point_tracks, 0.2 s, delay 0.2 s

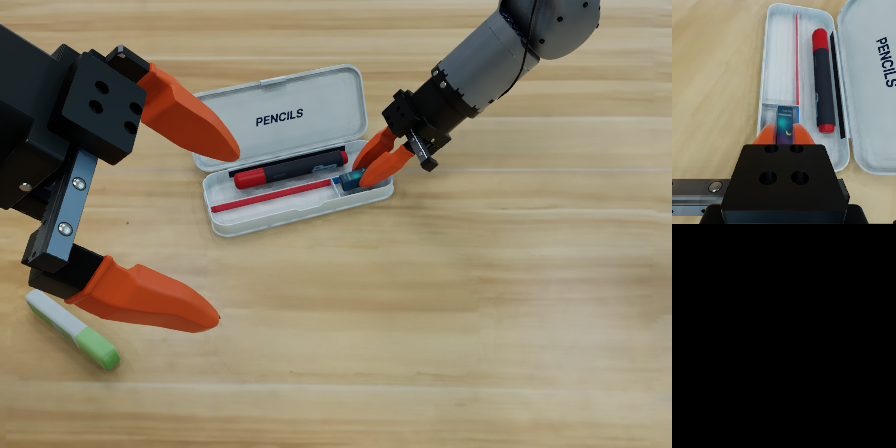R 32 -57 698, -69 59 42, -33 -77 54, 15. L -61 -1 306, 67 43 61, 2 -82 57, 91. Camera 488, -2 -70 -72
0: (448.3, 98.0, 0.647)
1: (370.6, 183.6, 0.688)
2: (359.3, 160.3, 0.707)
10: (-49.0, 81.4, 0.234)
11: (222.5, 136.9, 0.338)
12: (192.7, 327.8, 0.275)

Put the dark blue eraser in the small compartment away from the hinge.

0: (447.3, 99.5, 0.648)
1: (372.2, 189.9, 0.685)
2: (356.2, 156.7, 0.713)
